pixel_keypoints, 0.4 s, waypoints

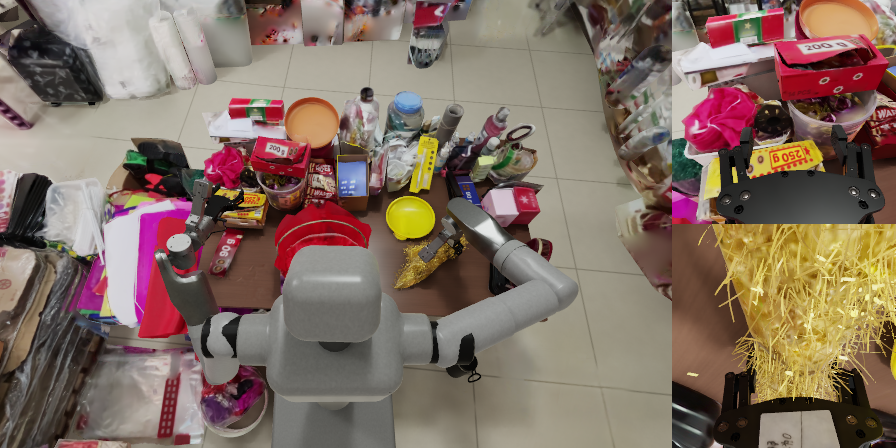R 397 75 1341, 16 37 92, -61 -70 38, 58. L -323 -99 1153, 28 -68 67, 96 27 -13, 70. Camera 1239, 1 -47 -88

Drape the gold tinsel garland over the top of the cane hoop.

R620495422618521435610509424
